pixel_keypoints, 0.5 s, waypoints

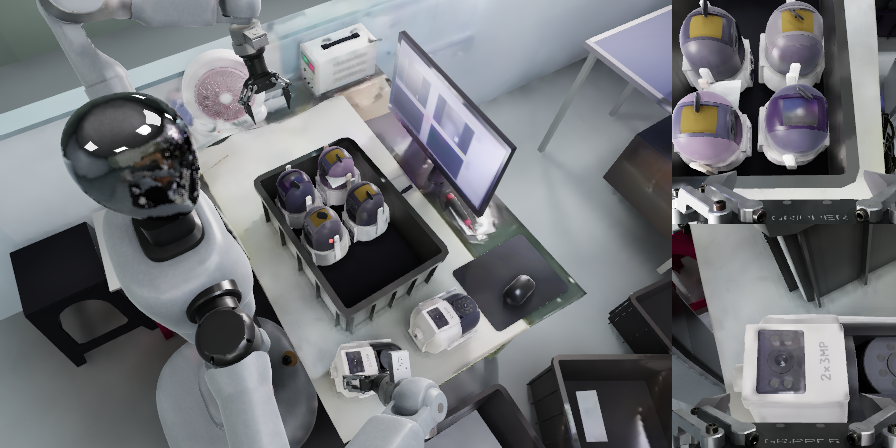R 66 372 1190, -31 9 95, 95 -3 31, 102. L -169 -287 1276, 20 75 63, -85 46 -27, 101. Camera 1346, 0 -52 -85

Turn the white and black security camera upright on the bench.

R543738508502727507546717507 L424277500416355499458327501
